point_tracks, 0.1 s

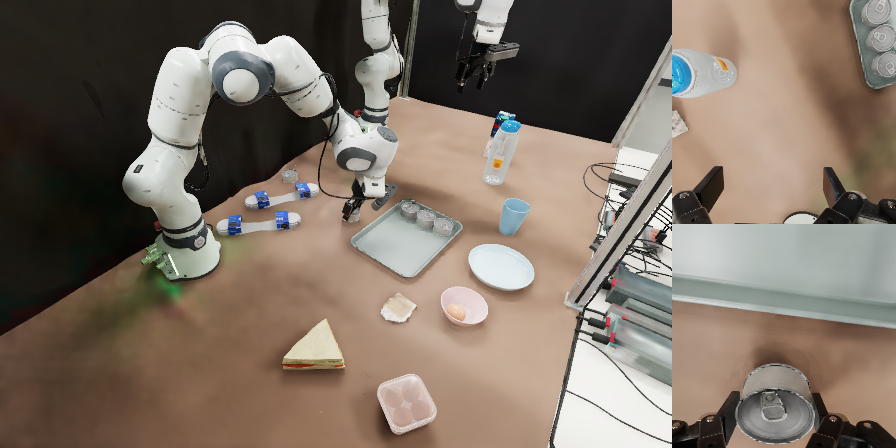R 55 -41 1254, -27 60 75, -58 52 -63, 64. L 468 -466 1240, -4 73 68, -88 29 -37, 87. Camera 801, 0 -77 -64
0: (362.4, 189.6, 1.164)
1: (357.8, 206.6, 1.280)
2: (344.7, 218.6, 1.227)
10: (480.7, 55.0, 1.158)
11: (458.1, 93.5, 1.220)
12: (480.7, 88.8, 1.260)

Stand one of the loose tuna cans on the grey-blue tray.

0: (361.8, 184.2, 1.150)
1: (353.6, 204.5, 1.254)
2: (346.7, 210.6, 1.226)
10: (465.8, 59.9, 1.170)
11: (443.9, 97.5, 1.237)
12: (469.4, 93.7, 1.266)
